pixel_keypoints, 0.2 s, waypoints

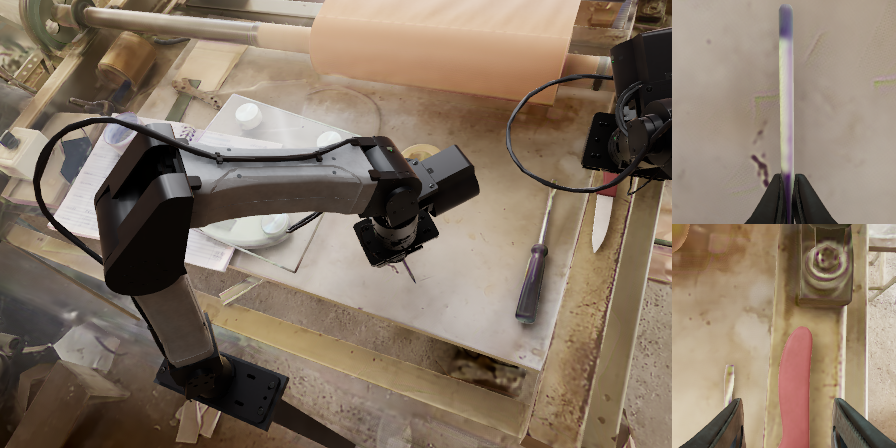R 380 -97 636, 34 -7 94, 92 22 -32, 44. L 93 33 729, 14 28 95, 91 -42 -1, 6. Camera 695, -23 -51 -83

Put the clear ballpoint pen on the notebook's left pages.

R785353460719370473786367475 L493463485512495487499503488
